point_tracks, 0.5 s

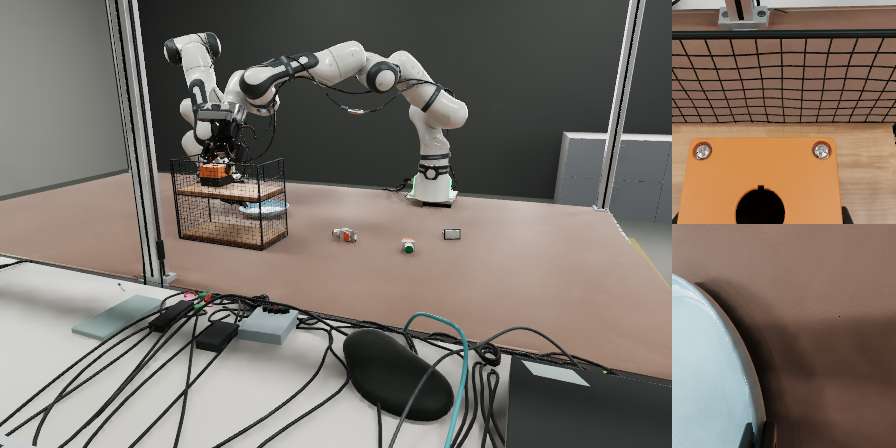R -356 -71 1759, 62 78 -2, -68 55 48, 6. L -377 -164 1434, -21 94 -27, -93 -10 36, 74. Camera 468, 0 -96 -29
0: (224.9, 181.4, 1.761)
1: (246.1, 203.6, 1.752)
2: (242.1, 207.5, 1.765)
10: (227.0, 138.2, 1.466)
11: (204.3, 171.0, 1.451)
12: (229.1, 172.8, 1.416)

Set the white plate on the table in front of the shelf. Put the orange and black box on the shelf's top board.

0: (224.5, 181.7, 1.762)
1: (244.5, 204.9, 1.754)
2: (241.4, 207.8, 1.763)
10: (224.9, 140.1, 1.460)
11: (207.1, 173.5, 1.438)
12: (221.3, 174.6, 1.418)
